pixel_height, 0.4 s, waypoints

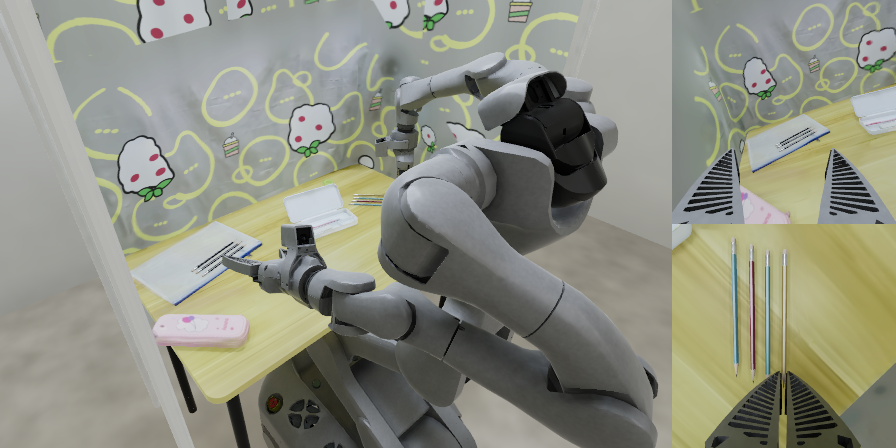R 224 749 1288, 0 100 0, 6 0 100, 5. L -174 561 697, -59 34 73, 81 28 52, 119. Camera 765, 0 56 83, 100 0 0

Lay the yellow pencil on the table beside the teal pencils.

R398193018500500501512
